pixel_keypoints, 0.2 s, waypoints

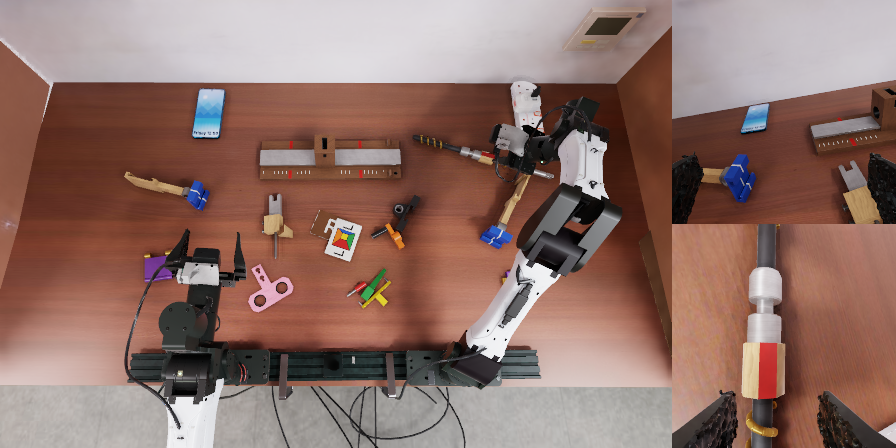R 414 -181 949, -37 -12 92, 29 -96 -1, 39. L -238 27 730, 3 -93 37, 98 9 16, 88. Camera 903, 0 -31 -95

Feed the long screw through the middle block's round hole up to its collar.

R698395519655415515660387518 L368613500
